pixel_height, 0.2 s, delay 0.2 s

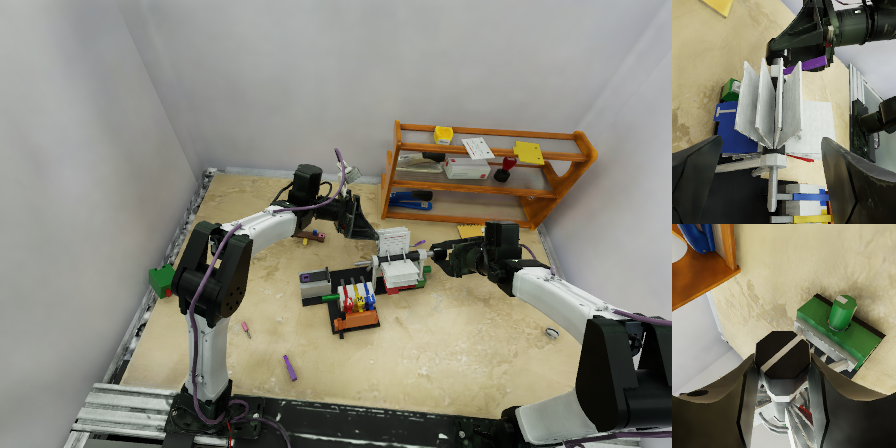R 284 709 463, -20 71 68, 12 70 -70, 38. L 95 643 489, 98 20 0, 13 -62 -78, 81. Camera 819, 1 79 62, 100 -2 0

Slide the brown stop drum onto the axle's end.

R435252114497497502485 L370229176500500500501
